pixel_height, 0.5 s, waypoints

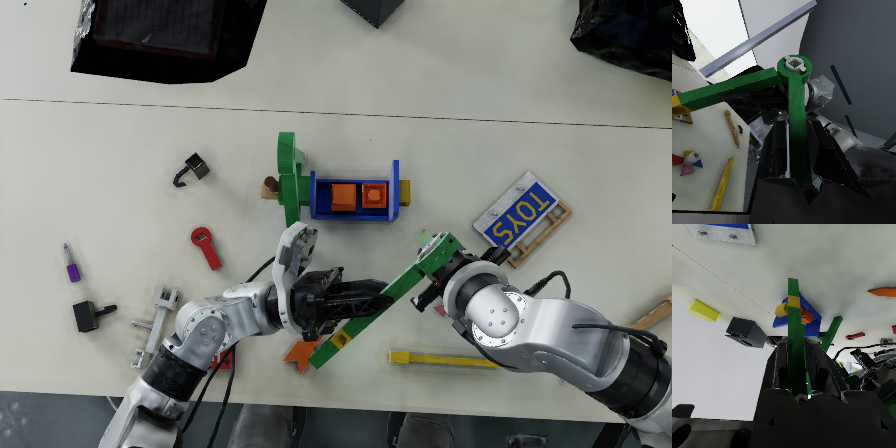R 108 693 144, -29 75 60, -70 26 -66, 16. L 50 656 87, 90 -43 4, -35 -78 -53, 16. Camera 834, 0 97 24, 100 0 0

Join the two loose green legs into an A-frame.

R420257140482496519484 L384291175503500497484
